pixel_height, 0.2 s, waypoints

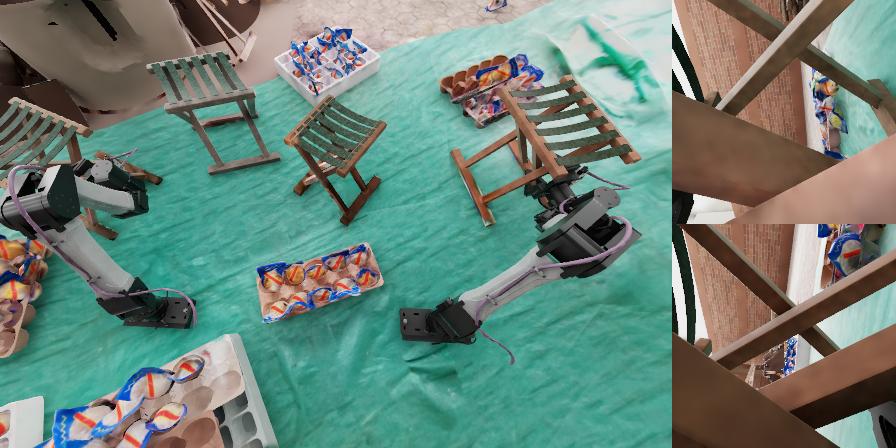R 593 622 448, -23 0 97, 12 99 3, 90. L -817 637 422, -99 -1 14, -2 99 -11, 90. Camera 788, -2 92 38, 100 2 0

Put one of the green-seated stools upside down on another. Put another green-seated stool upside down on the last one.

R539165163499503501500 L082180149501502499500
